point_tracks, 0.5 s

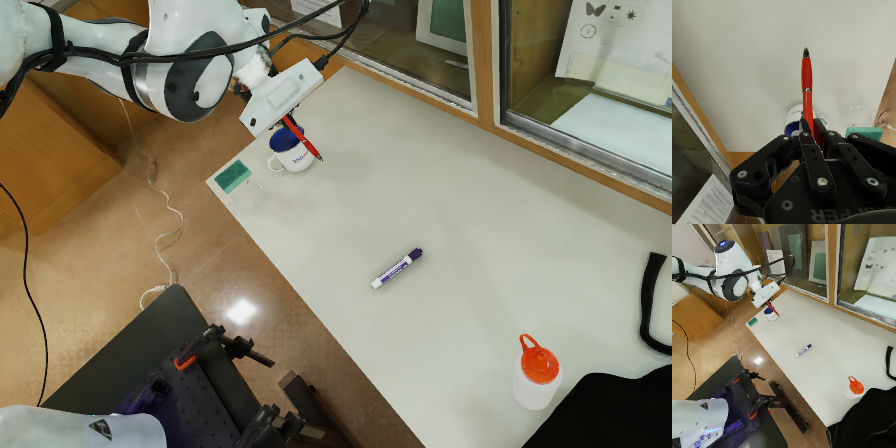R -93 -197 751, 27 24 93, -75 66 5, 11. Camera 700, -33 -53 -78
0: (260.0, 86.1, 0.639)
1: (293.9, 116.2, 0.750)
2: (281.8, 127.0, 0.751)

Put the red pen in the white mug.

0: (248.5, 81.3, 0.688)
1: (275.3, 104.3, 0.804)
2: (267.3, 109.7, 0.806)
